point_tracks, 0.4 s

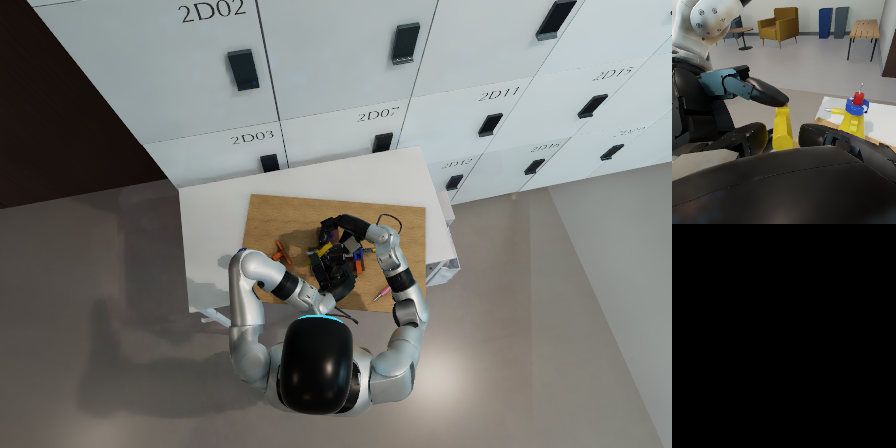R -25 61 1025, -78 63 2, -58 -73 37, 24, tips -27 69 135, -27 100 127, -55 42 57. L -41 80 1021, -46 -83 32, 43 10 90, 20, tips 26 64 128, 29 92 124, 56 43 50. Camera 1181, 1 -36 -93
0: (363.5, 218.3, 1.023)
1: (331.3, 255.2, 1.017)
2: (321.1, 241.9, 1.033)
3: (-0.027, 0.069, 0.135)
4: (-0.027, 0.100, 0.127)
5: (-0.055, 0.042, 0.057)
10: (341.5, 299.0, 0.983)
11: (323.1, 256.4, 1.039)
12: (315.5, 255.8, 1.003)
13: (0.026, 0.064, 0.128)
14: (0.029, 0.092, 0.124)
15: (0.056, 0.043, 0.050)

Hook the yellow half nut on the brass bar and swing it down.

0: (363.4, 218.3, 1.023)
1: (328.4, 251.7, 1.021)
2: (323.8, 245.7, 1.028)
3: (-0.026, 0.077, 0.133)
4: (-0.025, 0.094, 0.125)
10: (341.5, 298.7, 0.983)
11: (321.1, 256.0, 1.030)
12: (317.3, 255.8, 1.012)
14: (0.029, 0.092, 0.125)
